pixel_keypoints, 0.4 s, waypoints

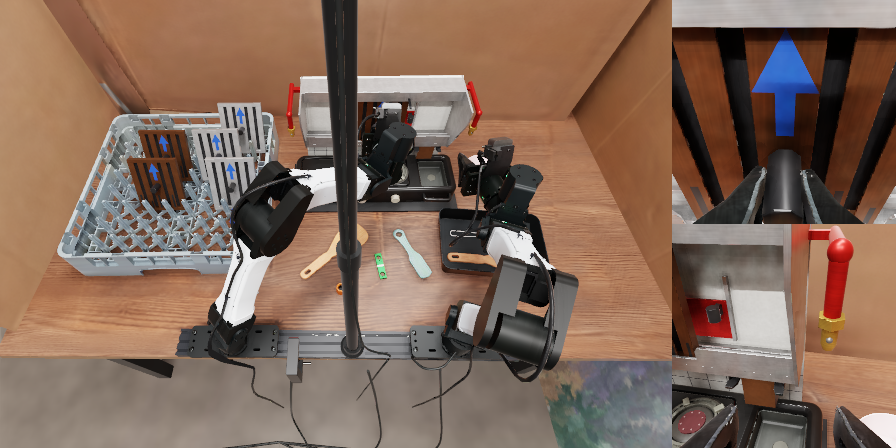R 311 -155 837, -17 -75 64, 99 -14 9, 42. L 112 -243 903, 1 -72 69, 100 1 0, 16. Camera 880, -1 -52 -86

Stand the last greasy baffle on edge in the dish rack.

R656454500620403500647398500 L549386469549341469541342469
